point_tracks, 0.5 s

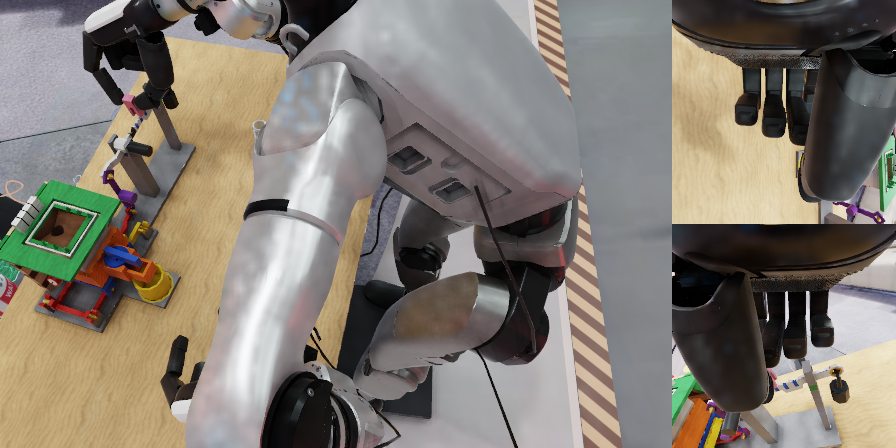R -296 -177 711, -12 82 55, -96 -24 14, 14, tips 5 98 210, -9 157 198, -14 79 131, -32 79 122, -51 87 115. L -162 129 617, -41 -76 51, 79 -58 -22, 60, tips -52 -76 189, -71 -190 183, -50 -79 119, -66 -78 108, -83 -83 96. Camera 879, 0 -49 -87
0: (120.3, 12.5, 0.644)
1: (141.0, 103.2, 0.709)
2: (119.9, 98.5, 0.713)
3: (0.005, 0.098, 0.210)
4: (-0.009, 0.157, 0.198)
5: (-0.014, 0.079, 0.131)
6: (-0.032, 0.079, 0.122)
7: (-0.051, 0.087, 0.115)
10: (235.6, 419.8, 0.556)
11: (229.9, 310.4, 0.608)
12: (183.2, 344.4, 0.626)
13: (-0.052, -0.076, 0.189)
14: (-0.071, -0.190, 0.183)
15: (-0.050, -0.079, 0.119)
16: (-0.066, -0.078, 0.108)
17: (-0.083, -0.083, 0.096)

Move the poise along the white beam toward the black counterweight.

0: (125.7, 5.4, 0.653)
1: (139.9, 95.2, 0.716)
2: (127.4, 92.4, 0.719)
10: (235.5, 419.5, 0.556)
11: (230.5, 309.8, 0.608)
12: (182.6, 344.5, 0.626)
